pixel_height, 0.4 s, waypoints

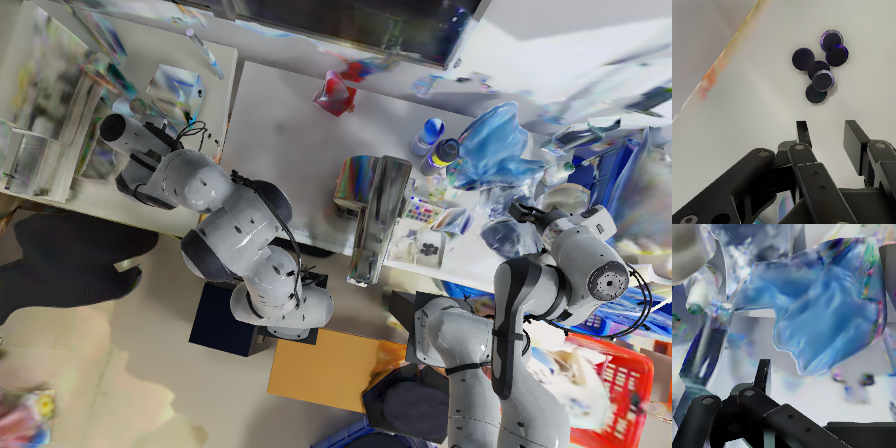R 486 967 120, 8 87 48, -98 0 18, 88. L -504 1242 291, 1 100 -1, -89 1 -46, 30. Camera 1326, 0 100 8, 100 0 0

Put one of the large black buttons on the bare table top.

L180168068500441501499
